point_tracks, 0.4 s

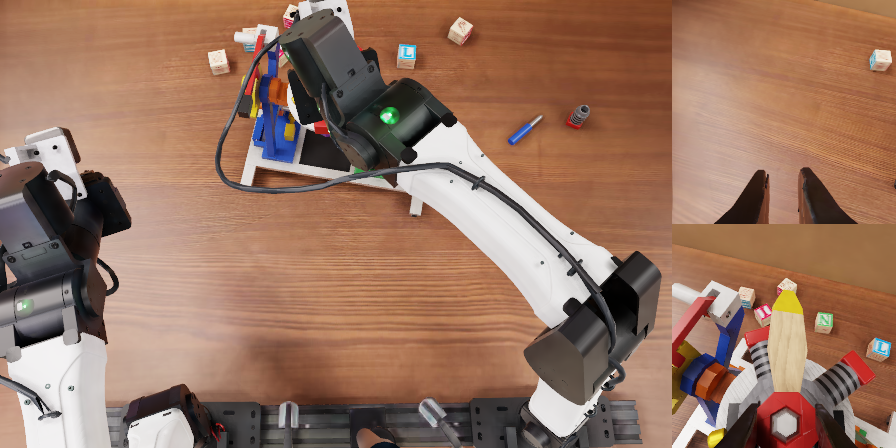R -14 -198 708, -18 -52 84, 96 -27 4, 26. L -310 -52 695, -24 -54 81, 95 -30 8, 16. Camera 886, -1 -30 -95
0: (342.9, 98.3, 0.607)
1: (307.4, 71.6, 0.707)
2: (342.4, 62.3, 0.709)
10: (71.9, 235.9, 0.598)
11: (99.9, 177.7, 0.697)
12: (71.0, 186.5, 0.694)

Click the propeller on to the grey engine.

0: (341.4, 98.8, 0.616)
1: (312.9, 73.5, 0.718)
2: (337.3, 66.8, 0.719)
10: (71.9, 235.9, 0.598)
11: (100.4, 177.6, 0.697)
12: (70.6, 186.6, 0.694)
